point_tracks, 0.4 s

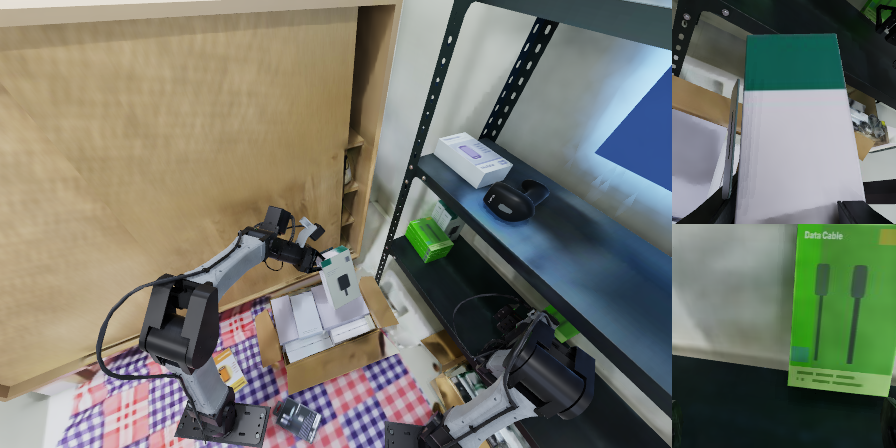R 565 279 759, 79 -28 55, 59 61 -54, 97. L -34 112 764, 82 32 47, 44 18 -88, 38. Camera 1214, 3 -67 -74
0: (514.7, 342.3, 0.693)
1: (512.8, 304.9, 0.791)
2: (552.9, 337.6, 0.728)
10: (286.7, 251.4, 0.707)
11: (328.4, 265.9, 0.738)
12: (320.4, 259.8, 0.789)

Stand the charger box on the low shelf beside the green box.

0: (486.1, 329.0, 0.669)
1: (467.9, 290.3, 0.782)
2: (511.9, 309.7, 0.737)
10: (286.7, 251.4, 0.707)
11: (327.9, 265.6, 0.741)
12: (320.9, 260.2, 0.786)
